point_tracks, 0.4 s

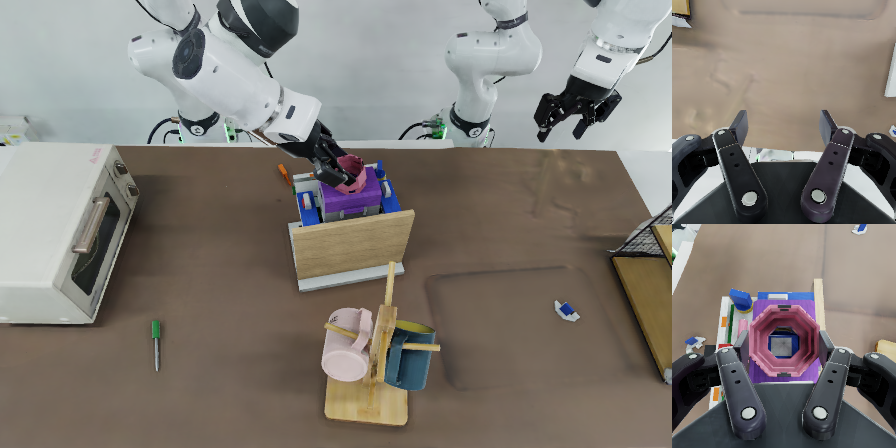R 18 -104 788, 62 34 71, 21 80 -57, 62. L 444 -175 836, -2 58 81, -99 9 -9, 71. Camera 884, 2 -58 -81
0: (303.0, 137.1, 0.703)
1: (341.1, 153.2, 0.811)
2: (350.9, 184.6, 0.765)
10: (589.6, 85.0, 0.738)
11: (537.0, 137.8, 0.832)
12: (580.0, 134.7, 0.840)

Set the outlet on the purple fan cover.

0: (303.7, 136.8, 0.703)
1: (344.1, 160.2, 0.800)
2: (349.1, 176.4, 0.776)
10: (589.8, 85.0, 0.738)
11: (537.3, 137.7, 0.832)
12: (579.9, 134.6, 0.840)
